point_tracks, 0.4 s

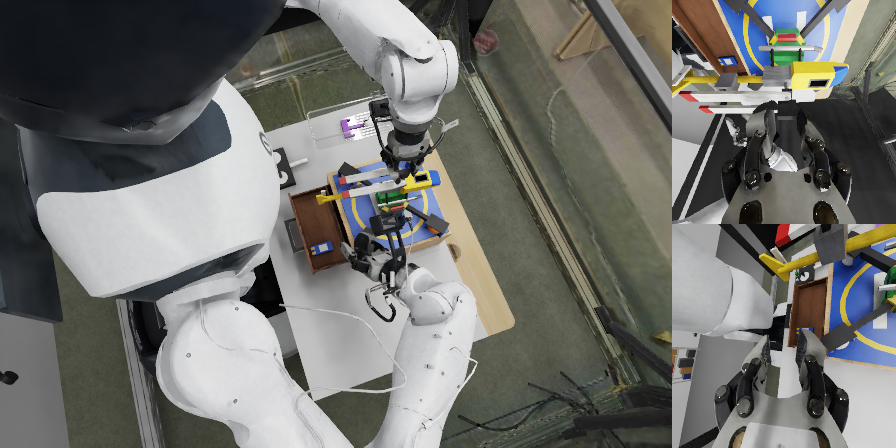R 32 45 815, -65 -43 63, 74 -19 64, 37. L 143 -110 787, 6 50 86, 97 -22 5, 26. Camera 1072, 0 -27 -96
0: (391.4, 272.6, 0.740)
1: (340.9, 247.5, 0.797)
2: (359.7, 241.7, 0.833)
10: (410.1, 131.1, 0.683)
11: (414.4, 169.5, 0.788)
12: (393.2, 174.1, 0.785)

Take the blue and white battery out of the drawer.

0: (375.3, 266.9, 0.751)
1: (324.9, 253.8, 0.816)
2: (345.1, 241.0, 0.849)
10: (409.8, 130.9, 0.683)
11: (408.2, 170.7, 0.787)
12: (399.0, 172.7, 0.786)
